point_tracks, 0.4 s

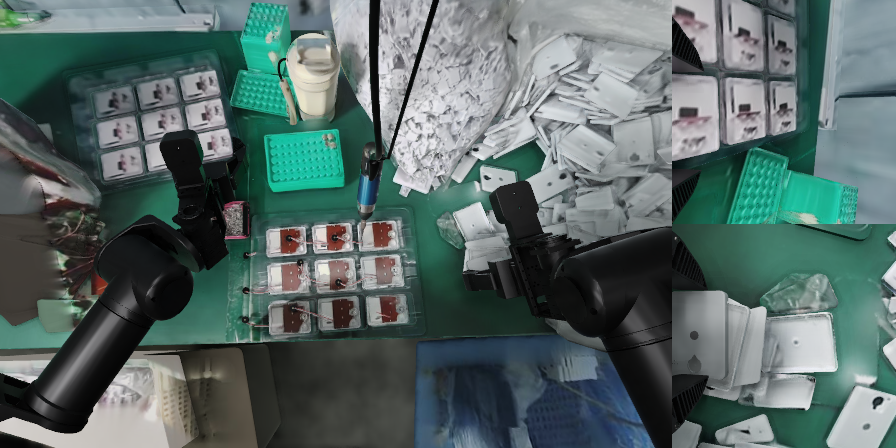R 263 80 733, -2 9 100, 96 -28 5, 68. L -225 -144 786, -13 -68 73, 99 -15 4, 78. Camera 755, 0 -25 -97
0: (522.6, 272.9, 0.613)
1: (466.2, 278.5, 0.731)
2: (514.7, 263.9, 0.735)
10: (207.0, 185.5, 0.698)
11: (239.6, 141.4, 0.787)
12: (185.8, 149.3, 0.784)

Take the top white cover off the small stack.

0: (522.5, 272.8, 0.614)
1: (468.1, 278.5, 0.732)
2: (514.5, 264.4, 0.735)
10: (208.7, 187.6, 0.706)
11: (240.6, 144.1, 0.795)
12: (187.6, 151.7, 0.791)
